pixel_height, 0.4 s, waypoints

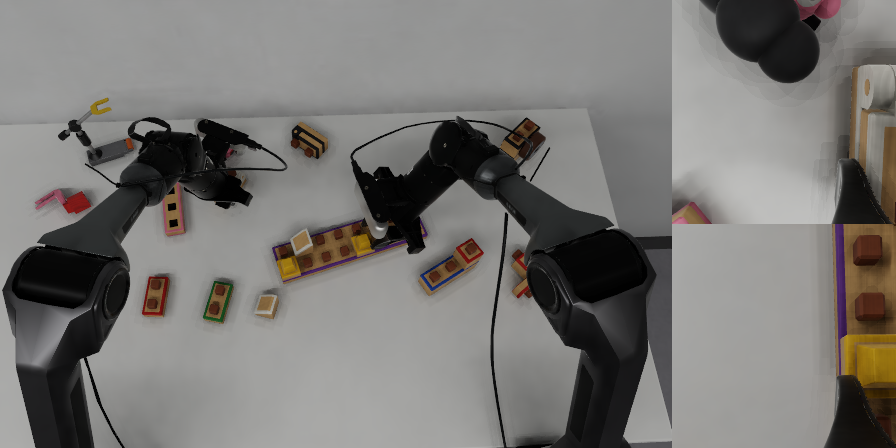R 65 793 361, -46 87 -16, -33 0 94, 35. L -191 834 454, 12 97 23, 90 0 -43, 31. Camera 853, 0 90 43, 100 -1 0

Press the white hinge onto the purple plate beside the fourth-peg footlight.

R377233066497506499499 L224194019500500500489
